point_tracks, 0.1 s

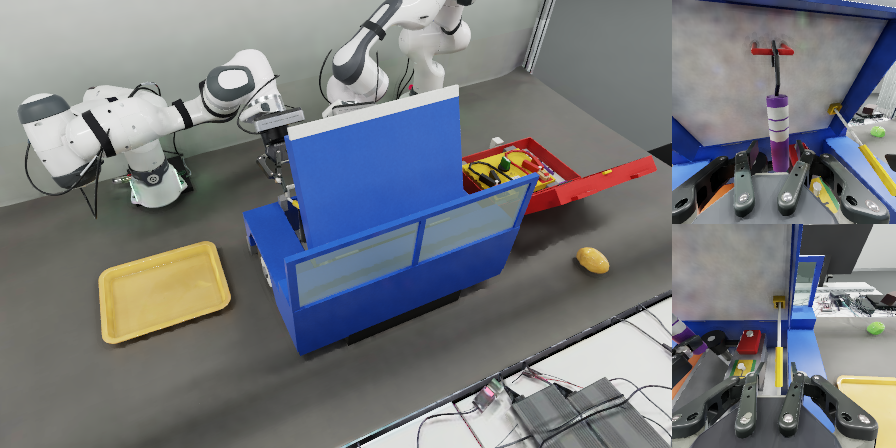R -109 -98 1176, 32 95 -1, -91 30 -29, 42. L 82 -125 1184, 22 82 -53, -97 16 -15, 62. Camera 1077, 0 -70 -71
0: (277.8, 140.4, 1.178)
1: (304.2, 182.0, 1.185)
2: (281.4, 188.7, 1.167)
10: (356.8, 140.7, 1.248)
11: (352.6, 177.2, 1.178)
12: (383.7, 172.5, 1.190)

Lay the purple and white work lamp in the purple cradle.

0: (277.8, 140.4, 1.178)
1: (304.3, 182.0, 1.186)
2: (281.3, 188.8, 1.167)
10: (355.8, 140.4, 1.248)
11: (351.6, 176.8, 1.178)
12: (382.6, 172.2, 1.191)
